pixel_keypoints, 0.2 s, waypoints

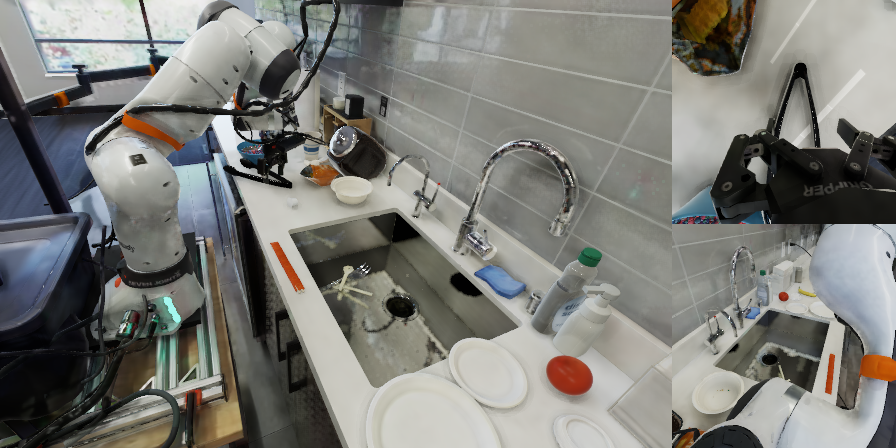R -241 -172 1276, -5 84 54, -48 45 -75, 88. Camera 787, 5 -82 -57

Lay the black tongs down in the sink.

R437391509446428507430441515
